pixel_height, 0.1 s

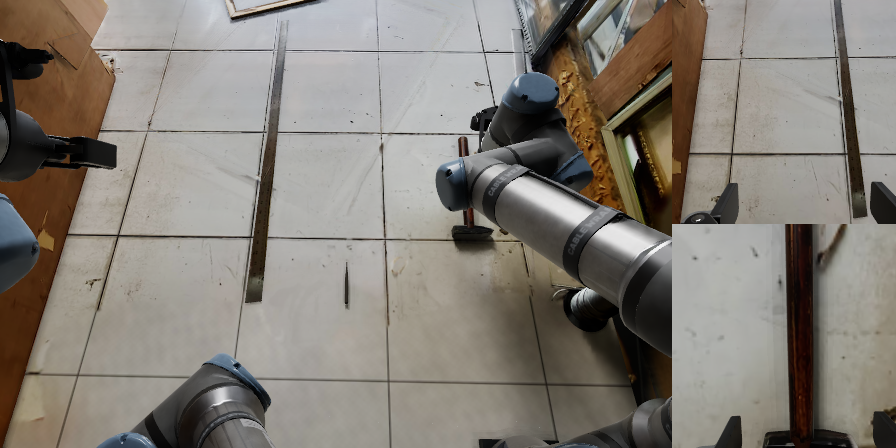R 298 811 497, 0 100 2, 100 0 -7, 88. L -339 462 336, -1 88 47, 100 2 -1, 88. Camera 892, -1 89 47, 100 1 0

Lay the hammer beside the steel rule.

R473199063498501500500 L078161430500500500499
